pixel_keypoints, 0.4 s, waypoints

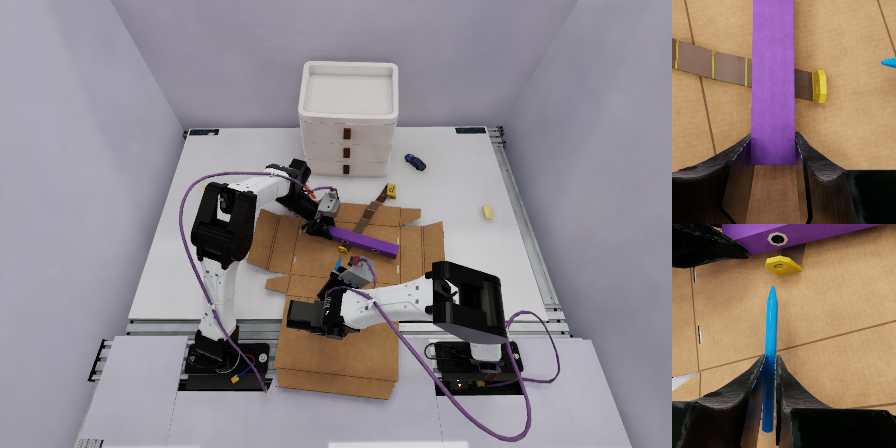R -3 139 838, 9 -53 84, 86 47 20, 7. L -11 24 938, 80 52 30, -34 80 -49, 30. Camera 853, -2 -51 -86

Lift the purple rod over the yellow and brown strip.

R492632525494578524500583522 L461484492494521502496512486
